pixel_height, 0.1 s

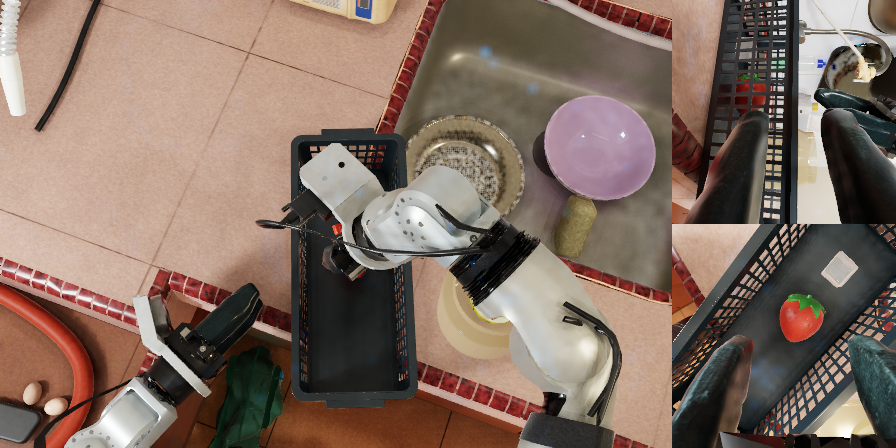R 20 805 255, -21 95 24, 75 0 66, 50. L -91 849 201, 69 2 73, 1 -100 1, 28. Camera 922, 0 95 32, 100 0 0

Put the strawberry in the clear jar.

R349239116500501501501 L250302073500500500500
